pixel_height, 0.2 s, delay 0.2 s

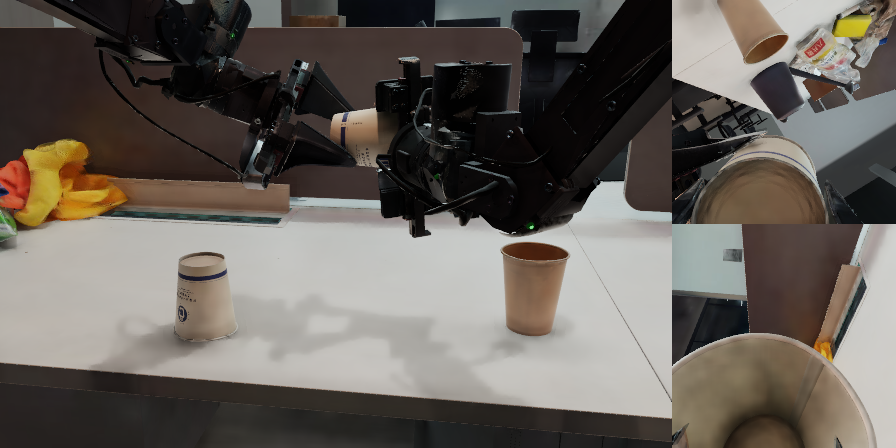R 49 110 717, -31 -2 95, 6 100 4, 63. L 14 113 725, 91 41 7, 18 -54 82, 55. Camera 339, 0 27 96, 100 0 0

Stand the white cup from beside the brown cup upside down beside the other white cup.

R383138229500500500525 L349141224501499501499
